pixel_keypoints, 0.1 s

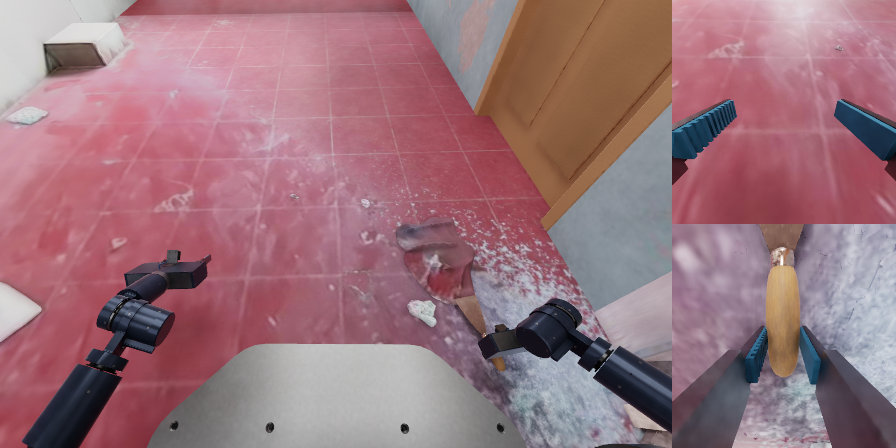R 450 366 819, 0 61 79, 98 -14 10, 28. L -418 102 840, -2 -21 98, 100 -3 1, 92. Base. Camera 918, 0 -61 -79

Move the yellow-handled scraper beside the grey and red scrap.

R678674507653693509660691506 L334576500376551500337553500 B500500500
